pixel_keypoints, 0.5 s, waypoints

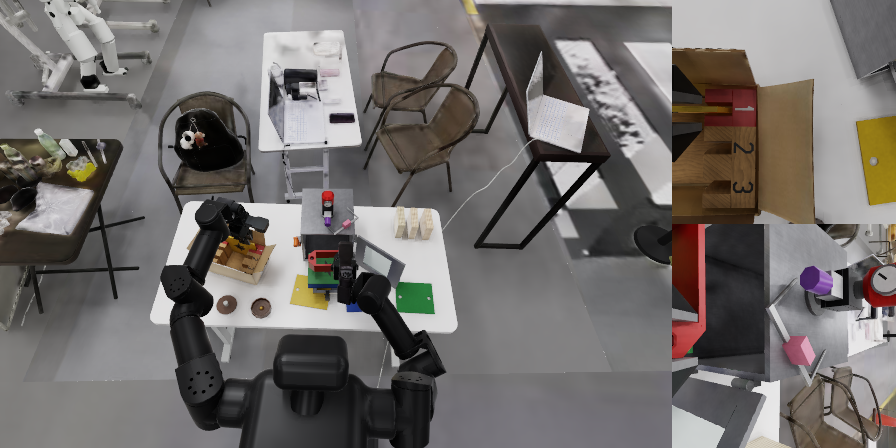R 28 119 1329, -2 -38 92, 100 -1 2, 27. L -342 61 1406, 9 55 83, -31 81 -50, 15. Camera 1380, 2 -55 -83

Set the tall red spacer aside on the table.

R509566477505541479511541478 L402496496409529495414515499
